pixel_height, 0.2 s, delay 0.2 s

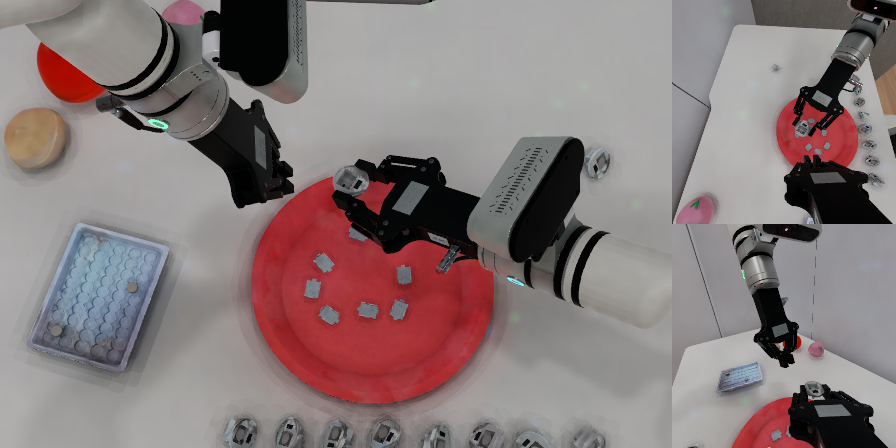R 21 653 290, -76 43 49, 55 4 83, 31. L -48 627 286, 37 93 2, 7 -1 -100, 9. Camera 780, 0 93 36, 100 0 0

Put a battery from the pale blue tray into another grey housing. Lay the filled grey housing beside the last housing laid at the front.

R350192126508488506487 L293174159500500499491
